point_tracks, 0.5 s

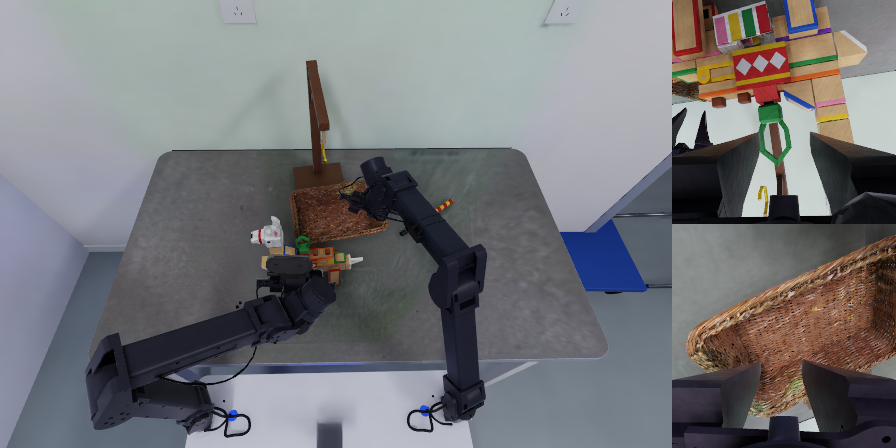R 75 -35 1012, -24 20 95, -95 -27 -18, 35. L -92 97 834, -7 -49 87, -99 -8 -13, 39. Camera 955, 1 -56 -83
0: (376.3, 200.9, 0.898)
1: (370.8, 214.3, 1.017)
2: (353.1, 209.1, 1.008)
10: (295.8, 298.7, 0.730)
11: (284.7, 264.0, 0.830)
12: (309.4, 265.7, 0.838)

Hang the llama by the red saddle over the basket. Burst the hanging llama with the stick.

0: (387.1, 201.9, 0.923)
1: (391.3, 217.6, 1.036)
2: (375.3, 209.1, 1.044)
10: (304.8, 296.5, 0.761)
11: (291.7, 260.8, 0.856)
12: (315.4, 259.1, 0.860)
